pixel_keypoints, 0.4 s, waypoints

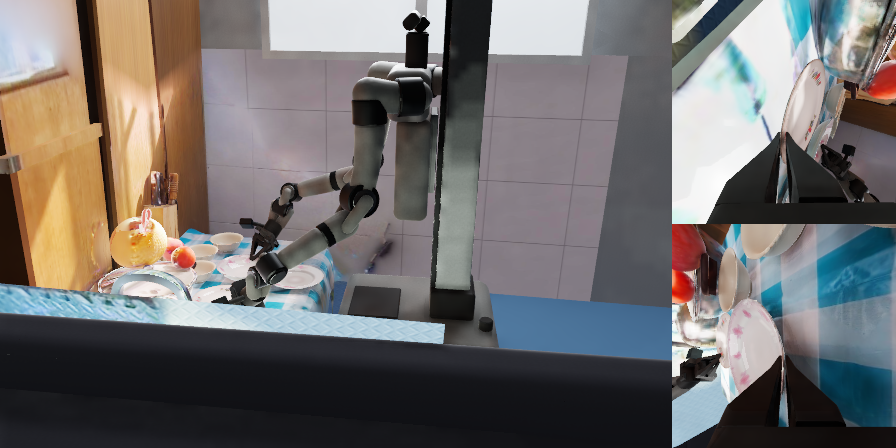R -269 109 2073, -52 81 -28, 13 39 91, 4. L -275 226 1771, -51 37 78, -39 -90 17, 6. Base. Camera 842, 0 -94 -34

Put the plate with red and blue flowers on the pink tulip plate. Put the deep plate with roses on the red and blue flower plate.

R438502500418546502419548498 L421605499401615499403624500 B500500500
